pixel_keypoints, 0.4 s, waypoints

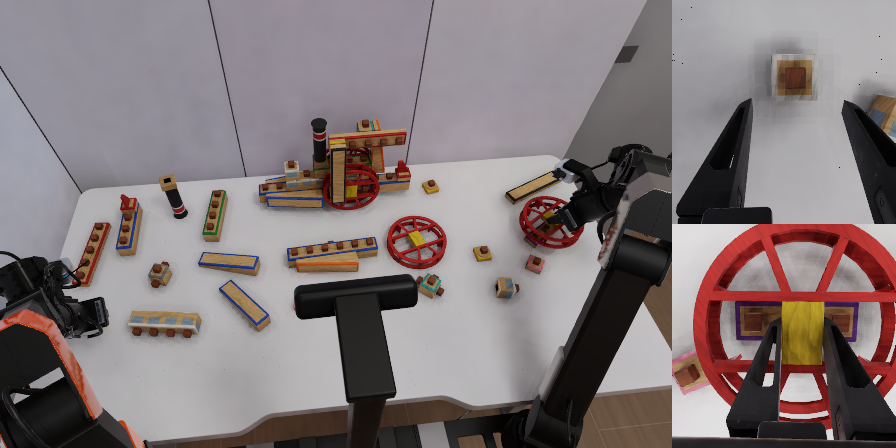R 468 -13 996, -31 23 92, 80 -45 38, 24. L -454 173 851, -16 17 97, 95 -24 19, 55. Camera 830, 0 -62 -78

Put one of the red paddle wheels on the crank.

R757476512709500516715494506 L227644500274633499235648500
